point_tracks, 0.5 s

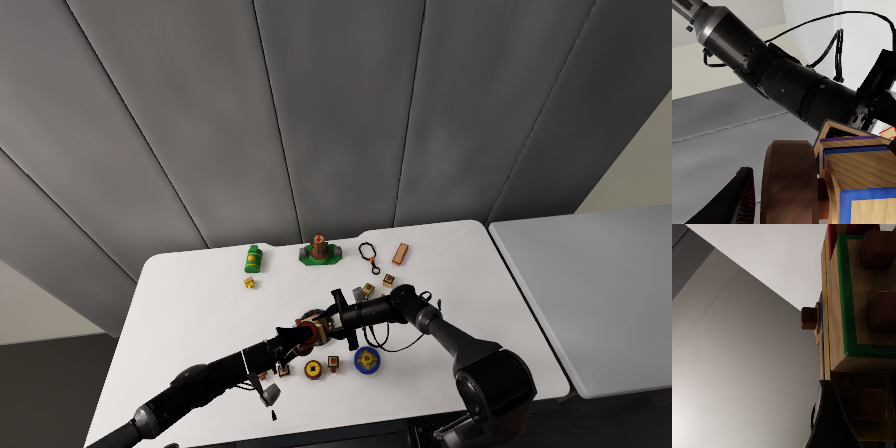R -39 251 795, -87 34 36, 31 94 -15, 31. L -67 246 682, 89 -25 38, -18 56 81, 99. Camera 1007, -3 -65 -76
0: (363.8, 313.9, 0.751)
1: (317.1, 315.6, 0.799)
2: (323.3, 335.8, 0.791)
10: (248.1, 363.7, 0.637)
11: (301.7, 347.3, 0.730)
12: (307.4, 332.1, 0.634)

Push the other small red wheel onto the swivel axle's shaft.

0: (363.8, 314.0, 0.751)
1: (319.0, 321.7, 0.796)
2: (321.4, 329.7, 0.793)
10: (249.5, 362.0, 0.637)
11: (303.3, 343.9, 0.719)
12: (308.0, 332.6, 0.647)
